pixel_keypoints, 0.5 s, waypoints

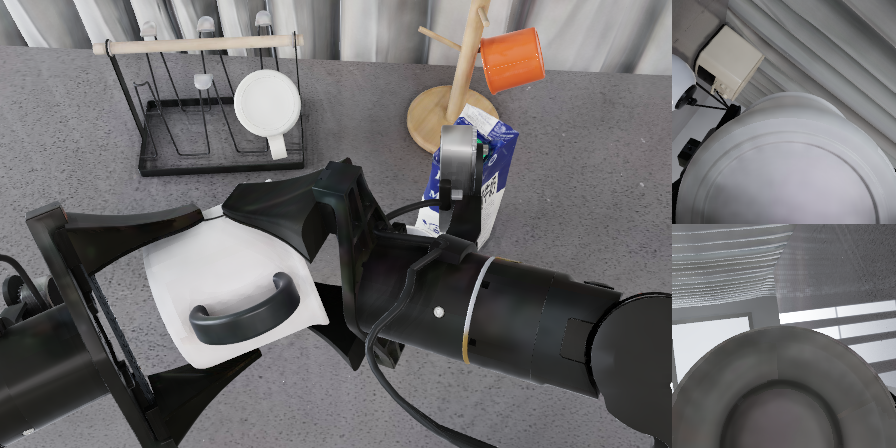R -38 18 383, -87 -20 44, 21 66 72, 87. L -75 39 373, 86 -40 31, -29 -89 -35, 88. Camera 683, 0 -53 -85

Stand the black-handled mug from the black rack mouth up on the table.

R621616507421489551453587474 L106741466254460477322707522
